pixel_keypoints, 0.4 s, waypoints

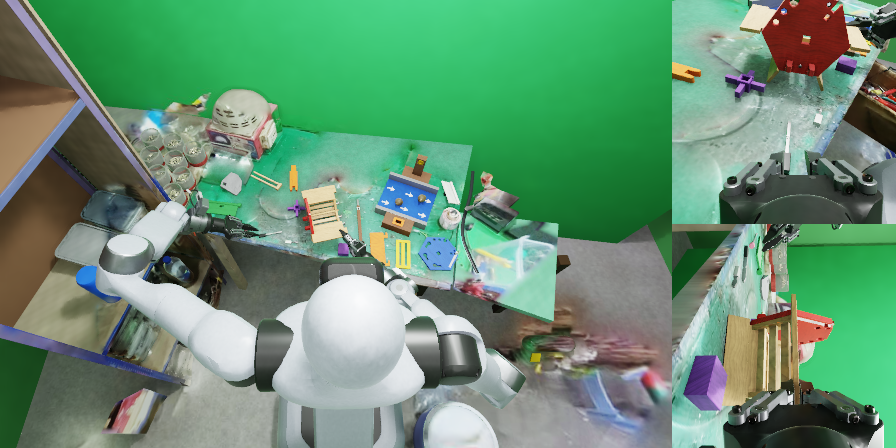R 18 27 1296, -63 -68 37, 0 -48 -88, 6. L -288 30 1349, 79 19 59, 28 74 -61, 23. Camera 1247, 1 -48 -88

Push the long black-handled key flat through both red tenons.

R528549500505513496505510503 L384506497416520509415509500
